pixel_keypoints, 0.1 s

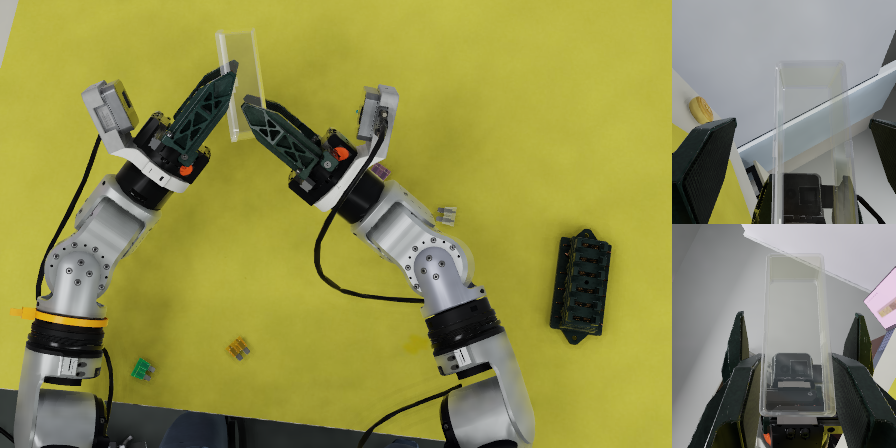R -70 -99 861, -75 -62 -22, -3 -29 96, 35. L -93 -126 855, 62 -76 -18, 7 28 -96, 73. Camera 992, 0 -21 -98

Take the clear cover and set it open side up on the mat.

R521458498417332516418326477 L313431497393280499397260494
